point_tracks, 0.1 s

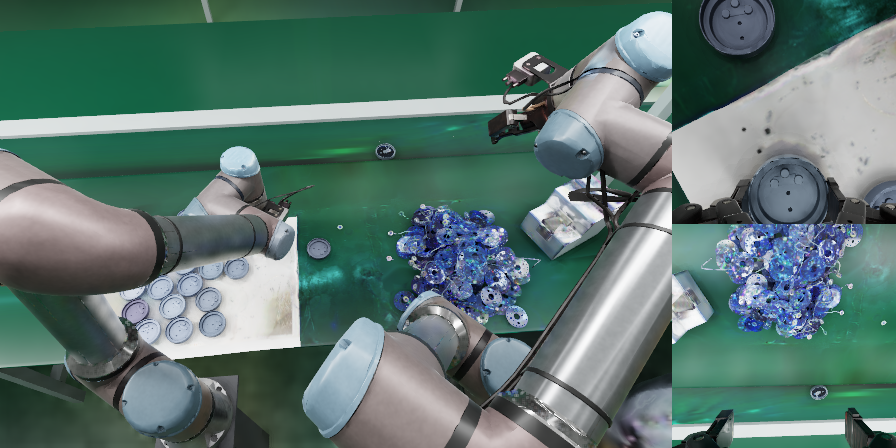R 338 -163 752, -7 11 99, -100 4 -7, 88. L -199 44 1086, 1 56 83, -41 76 -51, 63. Camera 945, 0 -56 -83
0: (554.8, 112.1, 0.633)
1: (543.5, 136.1, 0.756)
2: (488.2, 137.7, 0.748)
10: (254.9, 214.5, 0.987)
11: (254.7, 252.5, 1.065)
12: (270.1, 228.6, 1.107)

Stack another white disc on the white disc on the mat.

10: (263.9, 209.0, 0.966)
11: (267.0, 241.9, 1.055)
12: (274.8, 229.6, 1.077)
